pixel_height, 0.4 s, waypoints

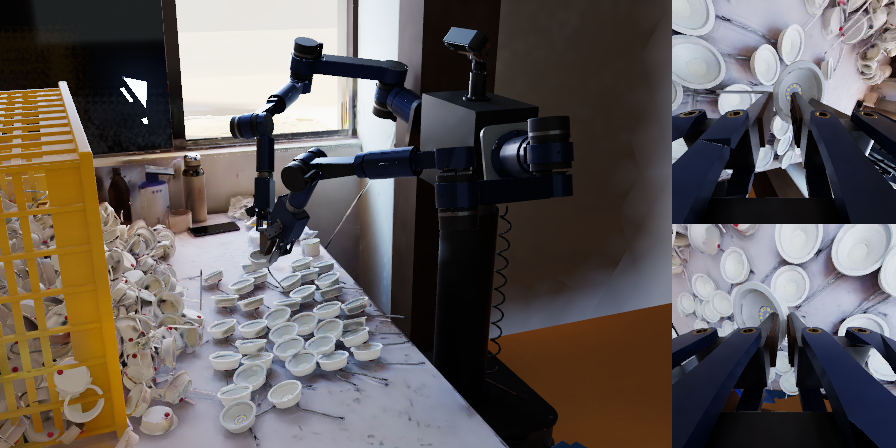R -185 685 1694, 0 91 -42, 9 42 90, 7. L -162 678 1635, -36 84 40, -57 -54 62, 17. Camera 845, 0 34 94, 100 0 0

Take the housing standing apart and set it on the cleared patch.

R265248160500500500497 L276243205500500500501
